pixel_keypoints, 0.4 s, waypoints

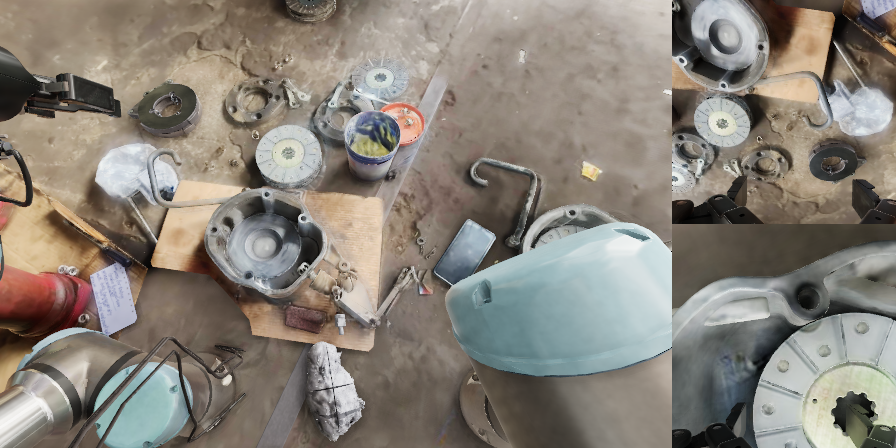R 554 118 705, 18 25 95, -61 -73 31, 82. L -340 -155 447, 4 -12 99, -100 0 4, 88. Camera 744, -3 -37 -93

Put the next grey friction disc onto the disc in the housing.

R799572475783613477739552481
